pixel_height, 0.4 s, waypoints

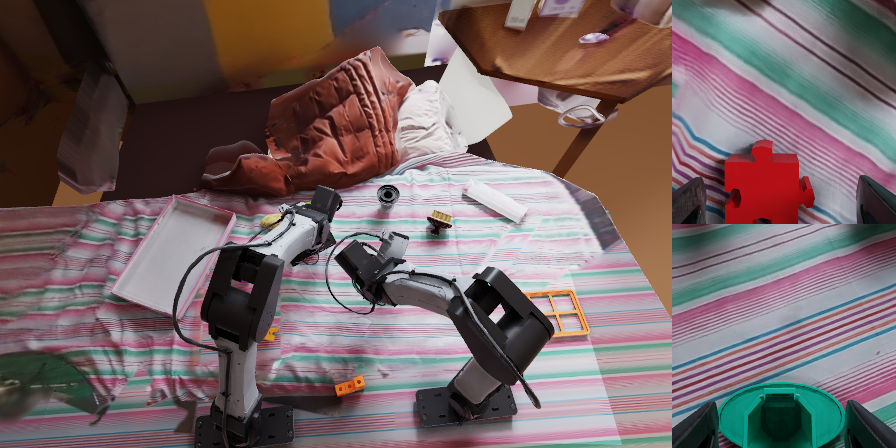R 103 891 418, 24 76 60, 93 -1 -36, 62. L -96 912 487, -17 93 32, 86 -1 51, 73. Camera 943, -2 85 52, 100 2 0

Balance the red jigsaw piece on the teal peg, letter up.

R387262092511495514501 L306252018497502501501
